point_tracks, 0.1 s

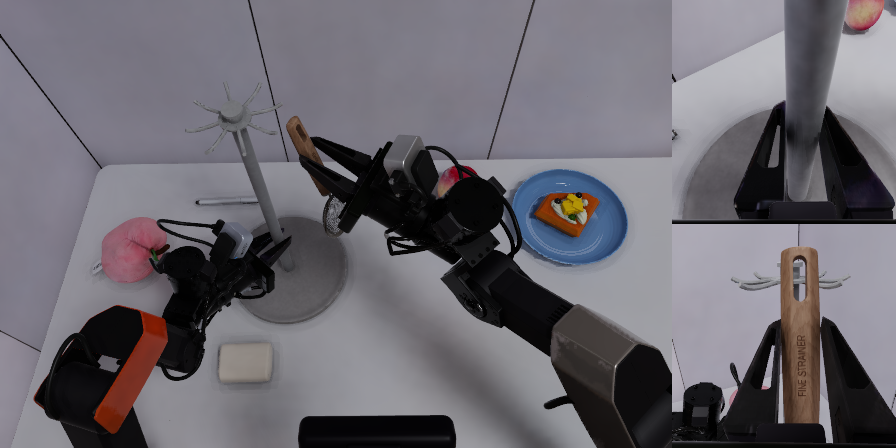R -26 -81 609, -86 -51 1, 47 -78 42, 23. L -88 22 887, 69 -54 49, 72 57 -39, 18. Camera 883, -8 -49 -87
0: (403.6, 206.9, 0.608)
1: (303.4, 167.1, 0.600)
2: (321.9, 139.5, 0.618)
10: (226.1, 279.8, 0.829)
11: (291.2, 243.8, 0.879)
12: (275.3, 230.3, 0.894)

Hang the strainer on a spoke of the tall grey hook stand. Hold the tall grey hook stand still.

0: (393.7, 211.4, 0.621)
1: (301.3, 163.1, 0.615)
2: (309.8, 150.7, 0.623)
10: (226.0, 279.9, 0.828)
11: (287.2, 240.7, 0.883)
12: (278.9, 233.7, 0.891)
